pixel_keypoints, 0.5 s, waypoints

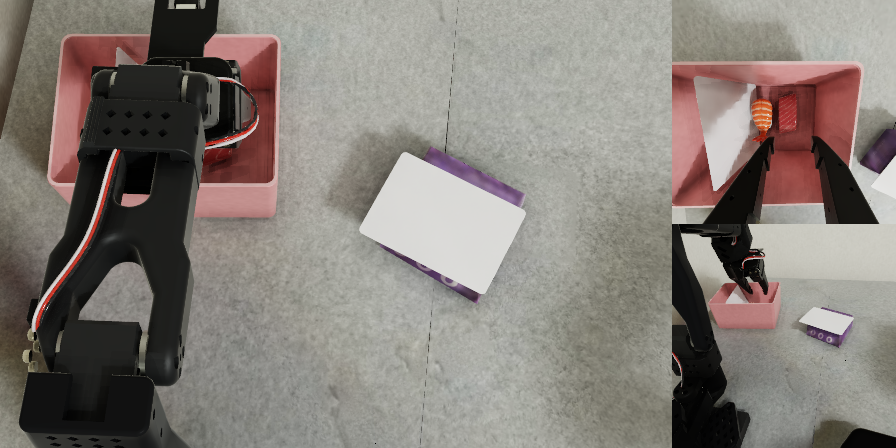R -75 -70 673, 3 -7 100, 100 -1 -3, 24. Camera 675, 0 -35 -94

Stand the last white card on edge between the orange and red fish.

R340300439342298449410297449
